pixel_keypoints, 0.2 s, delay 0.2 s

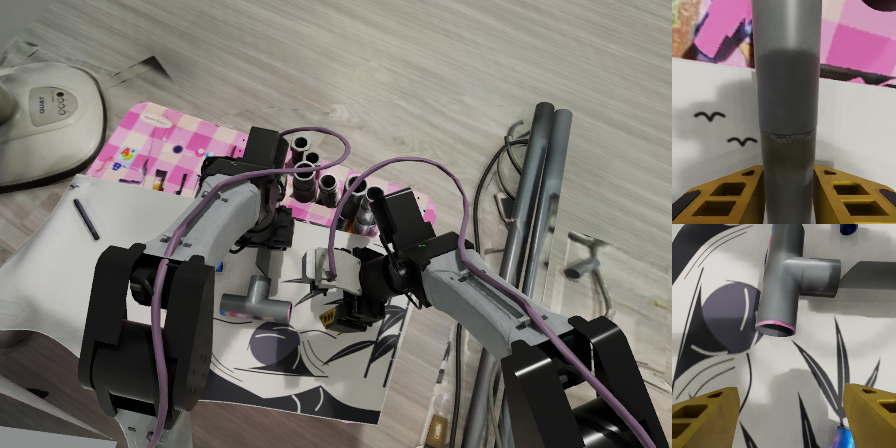R -12 108 788, -70 32 64, -1 -90 44, 57. L -114 22 869, -1 28 96, 100 8 -2, 24. Camera 828, 1 -42 -91

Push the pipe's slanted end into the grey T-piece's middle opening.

R553578500492648499492570501 L420505498436537497424536497
